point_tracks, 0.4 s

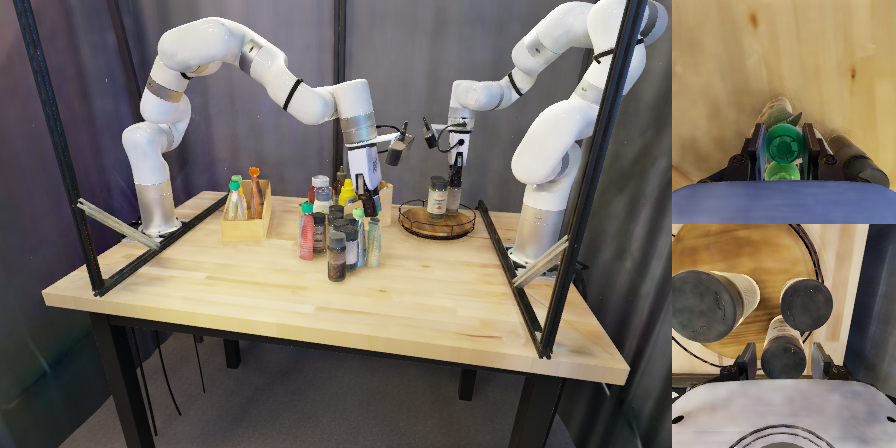R 380 -138 1267, 0 92 39, 17 -39 91, 55. L 91 -36 971, 19 93 32, -34 37 -87, 30. Camera 502, 0 -92 -39
0: (458.7, 143.6, 1.220)
1: (455.3, 184.4, 1.233)
2: (452.9, 177.7, 1.300)
10: (364.4, 162.0, 0.932)
11: (370.1, 213.1, 0.949)
12: (375.4, 206.3, 0.992)

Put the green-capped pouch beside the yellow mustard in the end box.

0: (458.4, 143.2, 1.220)
1: (455.0, 184.0, 1.232)
2: (452.5, 177.2, 1.301)
10: (367.3, 137.8, 0.909)
11: (374.7, 188.7, 0.939)
12: (376.8, 186.3, 0.956)
